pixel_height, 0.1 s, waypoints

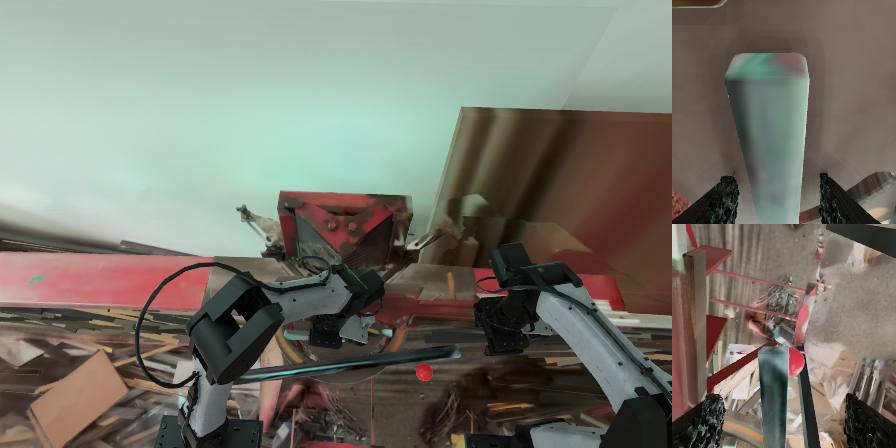R 306 818 279, -10 99 -3, 12 -1 -99, 60. L -44 907 318, -28 96 3, -5 1 -100, 41. Camera 922, 0 82 57, 100 0 0

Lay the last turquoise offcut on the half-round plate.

R486338104500500499500 L312327065498500500501
